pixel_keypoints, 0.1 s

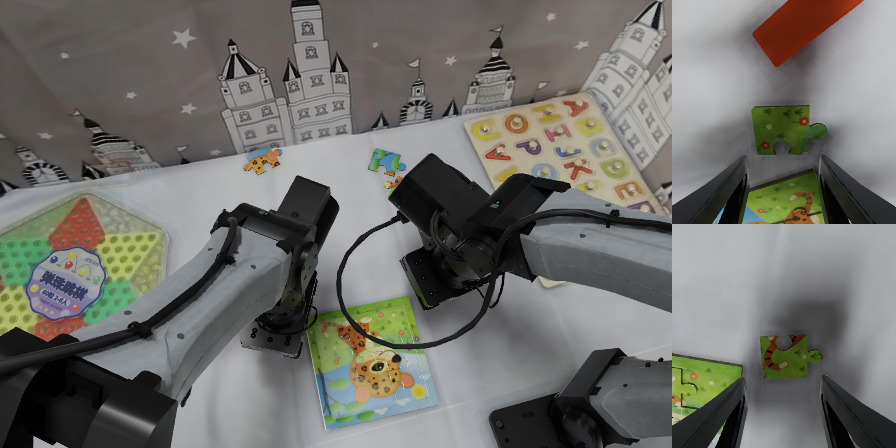R 131 70 682, -7 28 96, 91 -37 18, 54. L -67 131 667, -4 46 89, 21 -86 46, 51. Camera 684, 0 -44 -90

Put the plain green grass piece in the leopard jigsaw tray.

R611482508563535511621523499 L462620515456623511444697515
